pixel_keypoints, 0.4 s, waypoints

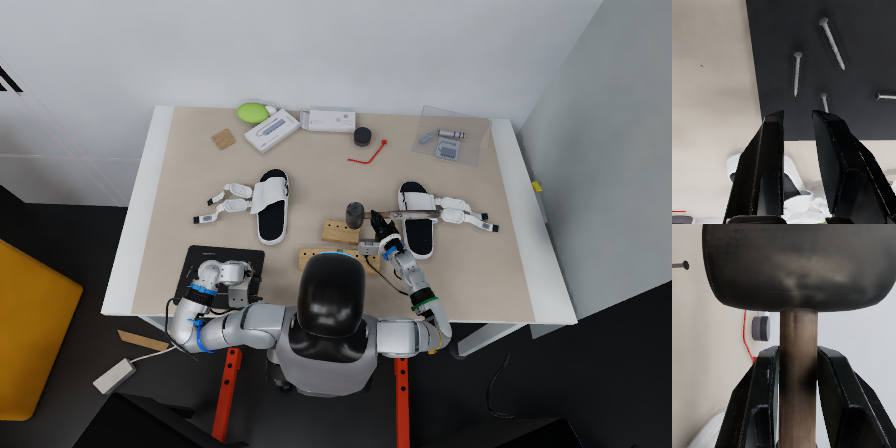R 107 -24 1075, -45 -76 48, 0 -53 -85, 20. L -247 141 1048, 0 15 99, -100 -5 1, 16. Camera 1037, 2 -48 -88

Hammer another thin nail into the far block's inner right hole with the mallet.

R558536501536490492537485508 L402576506405576506420578506
